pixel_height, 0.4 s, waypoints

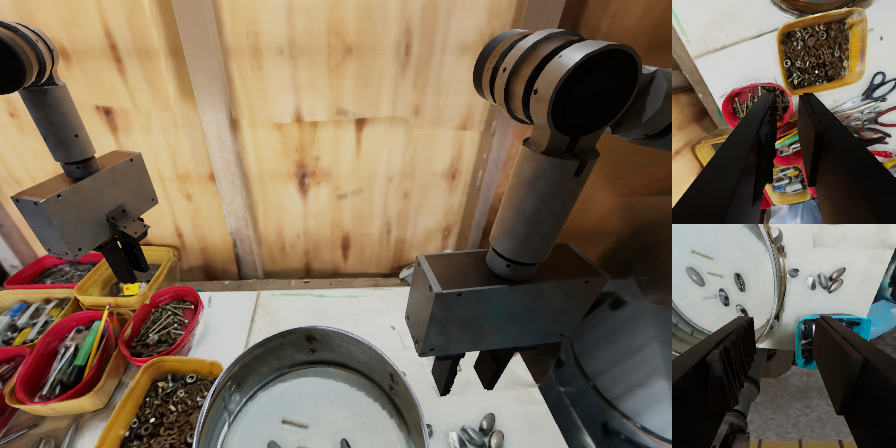R 138 337 197, -1 100 1, 99 1 12, 41. L -316 331 364, 0 100 0, -26 0 -96, 15. Base. Camera 638, 0 57 82, 100 1 0

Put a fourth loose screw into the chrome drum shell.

R463374300500499500501 L130265309500500500499 B500500500
